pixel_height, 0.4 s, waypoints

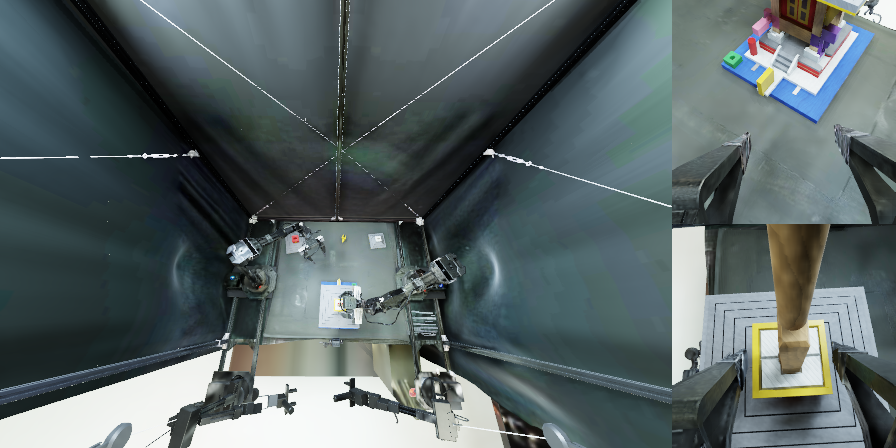R 32 967 40, -77 63 2, 3 1 100, 61. L -81 1057 286, 47 55 -69, -81 -3 -58, 63. Camera 1234, 1 90 43, 100 -1 0

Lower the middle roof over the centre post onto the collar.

R345305279500501499501 L306242166508455482501
